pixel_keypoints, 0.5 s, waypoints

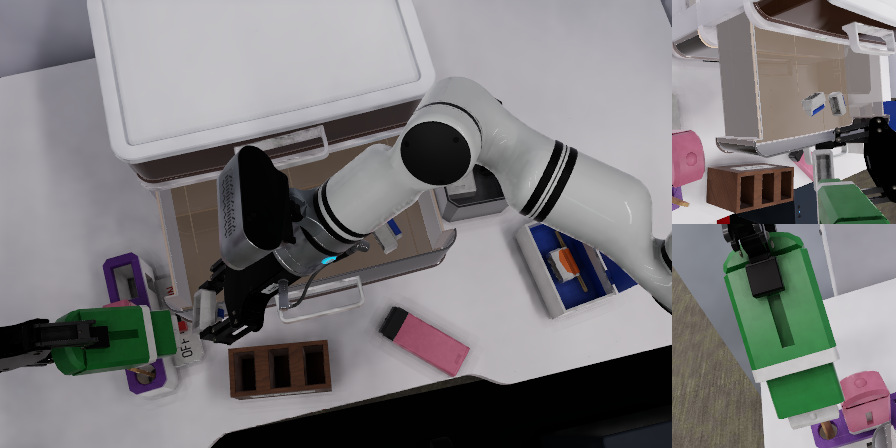R -124 86 737, -63 47 62, -13 -85 51, 45. L -225 105 638, 69 6 72, 69 -33 -64, 33. Camera 978, 0 -28 -96

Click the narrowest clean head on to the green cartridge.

R452575504373664504367637468 L118690500252674517241681484
